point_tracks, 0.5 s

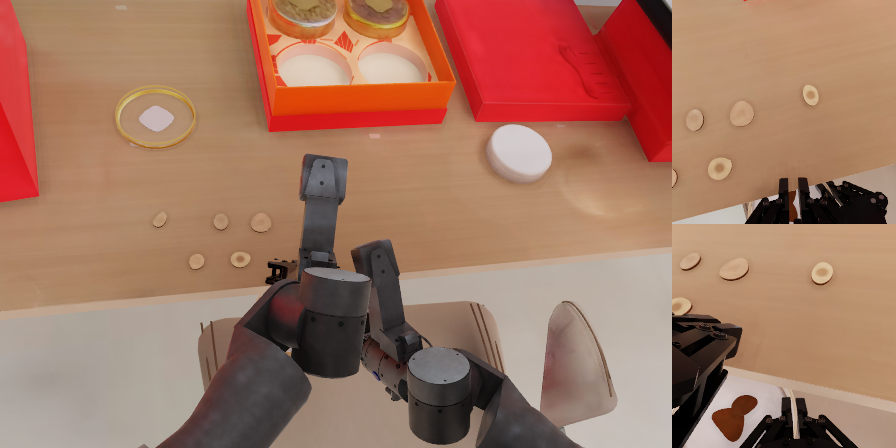R -19 114 837, -52 -27 81, 85 -22 47, 4. L -46 57 757, -12 -10 99, 99 11 13, 9. Camera 708, 18 -52 -84
0: (370.1, 339.0, 0.740)
1: (315.7, 305.6, 0.832)
2: (330.0, 300.9, 0.843)
10: (307.3, 287.1, 0.638)
11: (311.9, 269.0, 0.759)
12: (290.0, 266.8, 0.755)

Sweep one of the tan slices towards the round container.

0: (370.0, 338.9, 0.740)
1: (316.8, 305.0, 0.832)
2: (328.8, 301.1, 0.842)
10: (320.5, 209.9, 0.712)
11: (337.5, 201.8, 0.830)
12: (317.8, 194.9, 0.830)
